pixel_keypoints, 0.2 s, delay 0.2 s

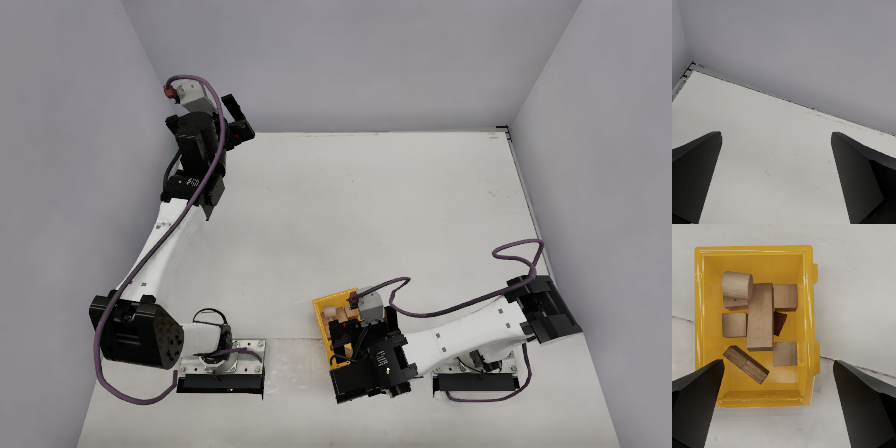R 55 248 832, -21 -30 93, 96 -23 14, 92. L -256 -224 825, -17 -77 61, 95 -30 -11, 92. Camera 963, 0 -50 -87

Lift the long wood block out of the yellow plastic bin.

R538723487497679488545657488
